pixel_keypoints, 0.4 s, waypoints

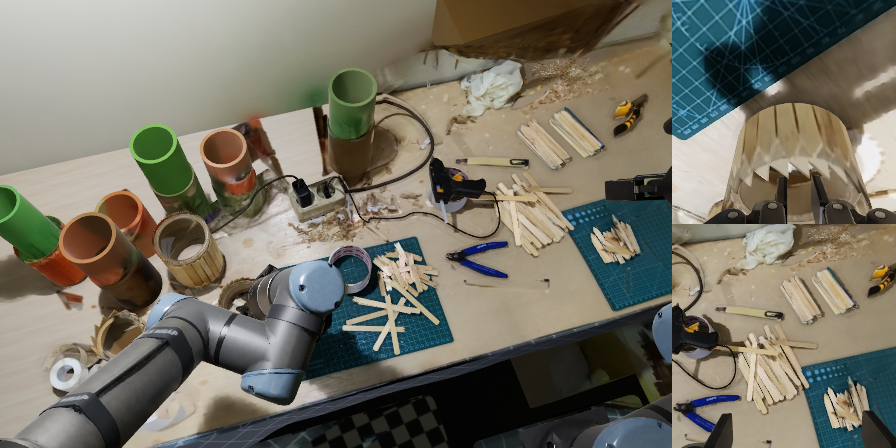R 448 -56 804, -4 -6 100, 100 -9 3, 87. L -166 149 992, -47 21 86, -37 84 -40, 20. Camera 1010, 0 -43 -90

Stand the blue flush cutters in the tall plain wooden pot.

R837510602751519572793490592 L426572380400608394409568397
